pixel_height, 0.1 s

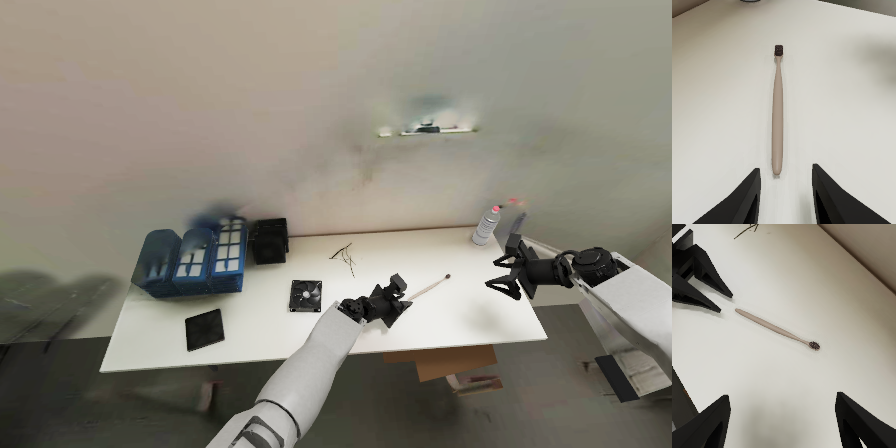R 384 716 423, -58 71 39, 55 -1 83, 65. L 188 871 430, 79 45 41, 49 -8 -87, 32. Base. Camera 904, -1 77 63, 100 1 0

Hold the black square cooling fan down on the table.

R494274188500500500501 L403298062500500500501 B500500500
